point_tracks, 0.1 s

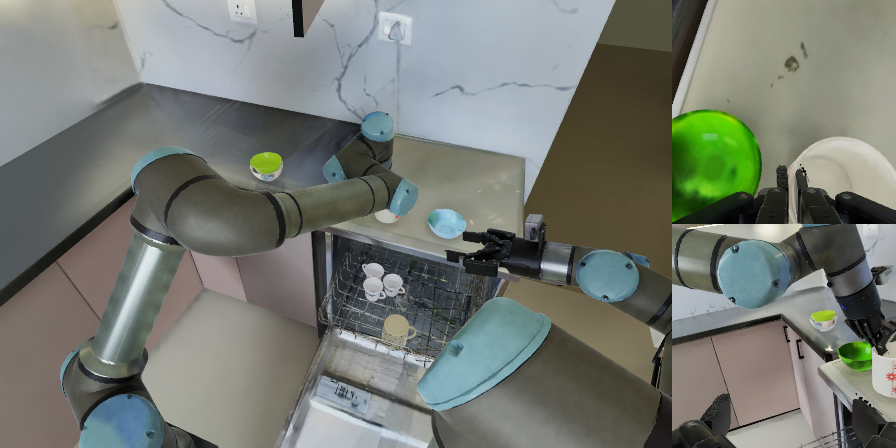R 255 45 833, -80 -15 58, 58 -42 70, 88. L 125 -94 1166, 11 41 91, 98 12 -17, 7. Camera 199, 0 -73 -69
0: (515.1, 256.0, 0.764)
1: (445.6, 257.1, 0.796)
2: (464.0, 234.1, 0.871)
10: (377.4, 171.2, 1.057)
11: (382.4, 193.1, 1.163)
12: (373.3, 192.1, 1.168)

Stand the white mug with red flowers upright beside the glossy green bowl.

0: (515.1, 256.0, 0.764)
1: (445.5, 257.1, 0.796)
2: (464.0, 234.1, 0.871)
10: (377.1, 173.6, 1.062)
11: (381.0, 195.0, 1.169)
12: (374.2, 194.3, 1.173)
